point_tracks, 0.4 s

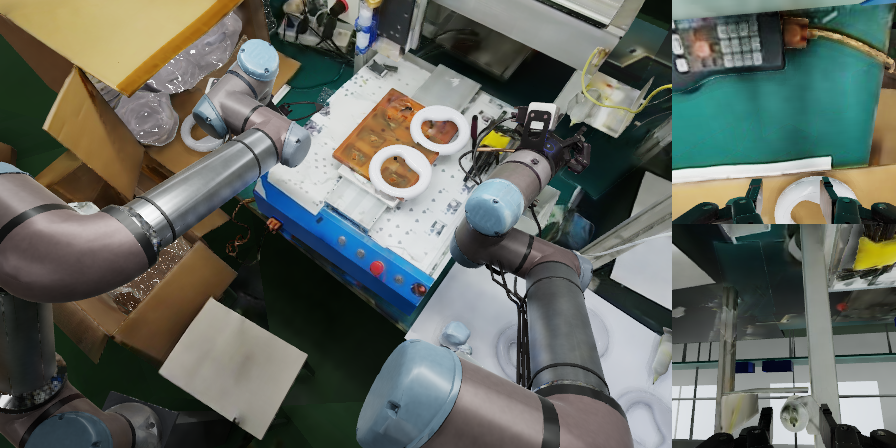R 437 -184 776, 67 -54 51, -72 -63 28, 40. L -229 -257 1056, -28 15 95, -66 68 -31, 49. Camera 994, 0 -41 -91
0: (541.5, 155.6, 0.715)
1: (582.3, 135.6, 0.767)
2: (554.3, 117.5, 0.784)
10: (250.7, 103.5, 0.942)
11: (236.6, 131.9, 1.045)
12: (256.3, 115.5, 1.066)

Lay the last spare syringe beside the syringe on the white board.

0: (543.2, 153.4, 0.718)
1: (583.6, 133.8, 0.771)
2: (555.8, 115.8, 0.787)
10: (250.7, 103.4, 0.942)
11: (236.6, 131.9, 1.045)
12: (256.2, 115.6, 1.066)
